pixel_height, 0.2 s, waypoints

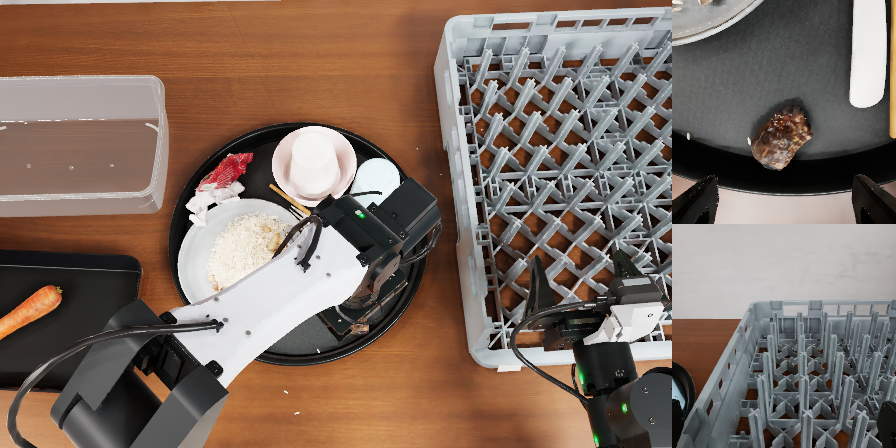R 274 706 226, -9 6 99, 100 3 9, 94. L 25 813 209, 2 100 2, 76 -3 65, 63. Camera 888, 0 93 36, 100 0 0

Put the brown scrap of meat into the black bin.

R579264183500500500500 L355307063499530503489
